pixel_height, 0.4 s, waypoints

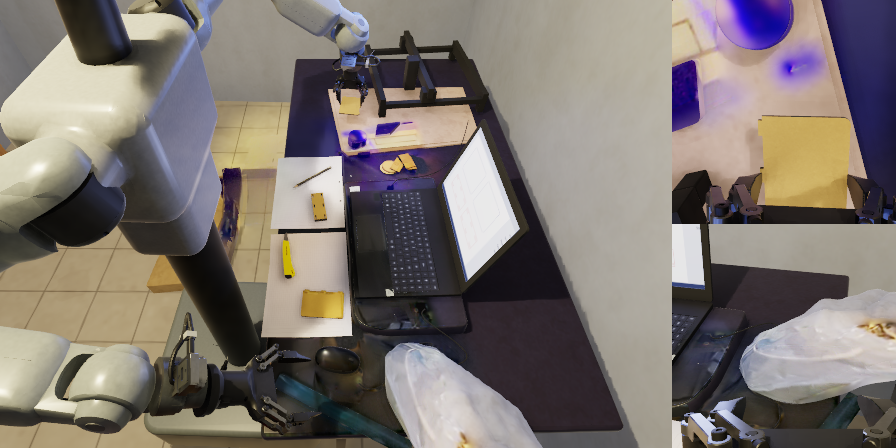R -38 699 209, 80 56 19, 24 -1 -97, 89. L 53 825 1199, 3 98 19, -99 0 15, 71. Camera 901, 0 78 63, 100 0 0

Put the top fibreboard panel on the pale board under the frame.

L352097061502477500488
